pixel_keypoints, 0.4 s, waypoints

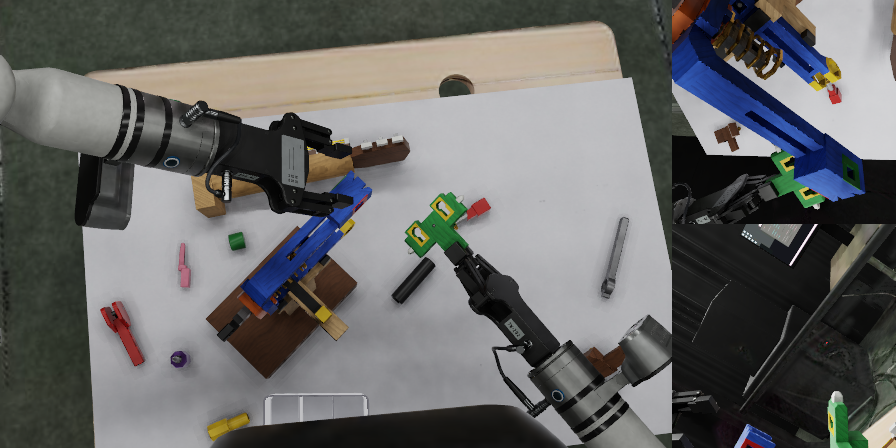R 130 31 794, -60 -75 27, 48 -7 87, 9. L -1 -46 707, 80 16 59, -2 -96 28, 44. Camera 1018, 0 -19 -98

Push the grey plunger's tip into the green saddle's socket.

R698677500620545505626542495 L339393528469395492455498498
